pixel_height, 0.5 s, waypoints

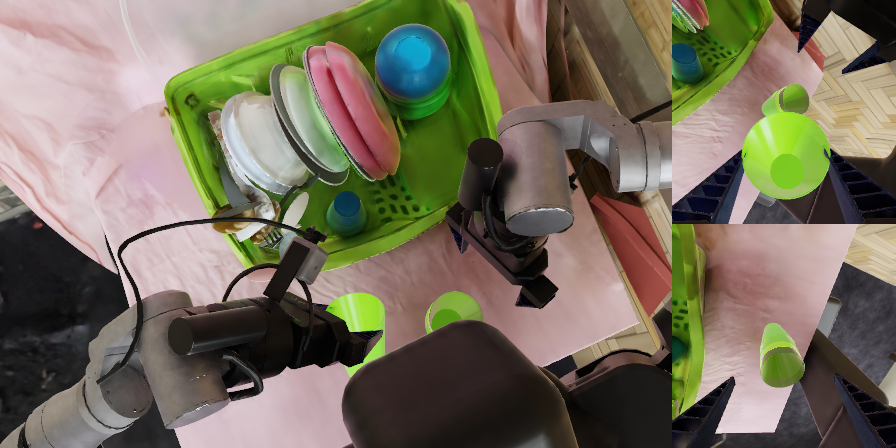R 209 1027 168, 8 98 -17, 66 -18 -73, 100. L 22 968 100, 65 73 23, 74 -51 -44, 75. Camera 1278, 0 97 22, 100 0 0

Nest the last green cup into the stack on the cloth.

R492274251500500500501 L449306295554538497485
